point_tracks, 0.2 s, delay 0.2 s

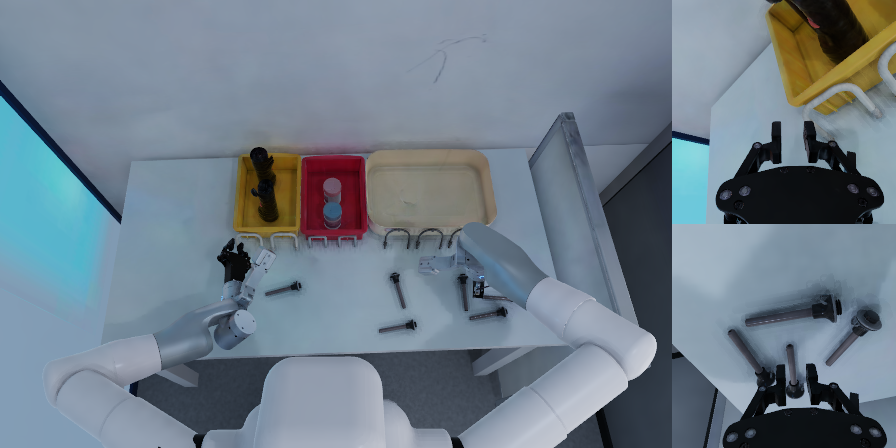R 364 160 1240, 27 40 88, 17 -91 37, 19. L -257 57 1253, -13 -69 71, 71 44 56, 20. Camera 1262, 0 -43 -90
0: (478.7, 272.2, 1.135)
1: (478.8, 294.5, 1.233)
2: (479.8, 279.9, 1.247)
10: (235.0, 282.7, 1.168)
11: (242.2, 249.4, 1.264)
12: (229.5, 243.0, 1.242)

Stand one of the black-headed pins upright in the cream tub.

0: (476.2, 271.6, 1.142)
1: (482.9, 296.2, 1.232)
2: (482.7, 281.4, 1.249)
10: (235.1, 282.7, 1.168)
11: (242.3, 249.4, 1.264)
12: (229.5, 243.0, 1.242)
